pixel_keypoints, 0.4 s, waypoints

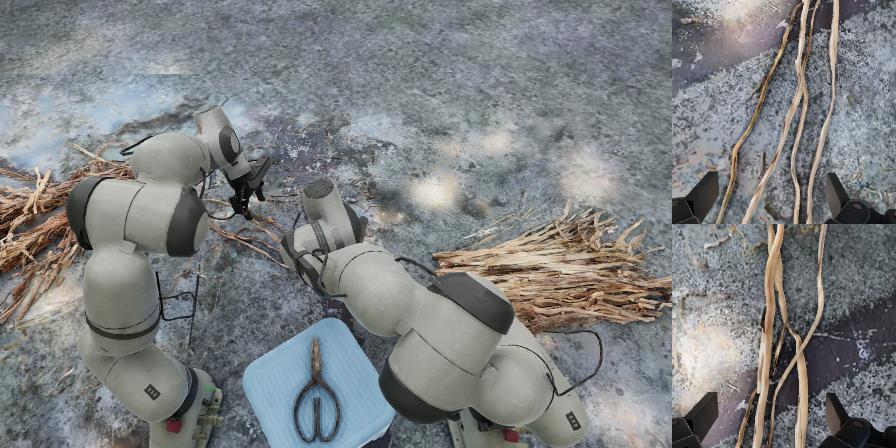R -2 99 1172, 11 53 84, -30 83 -48, 88. L -251 -43 1265, 26 74 62, -30 68 -67, 88. Camera 1161, -2 -54 -84

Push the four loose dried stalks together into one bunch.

R490530537502539531486582534 L413439529415501525434471523
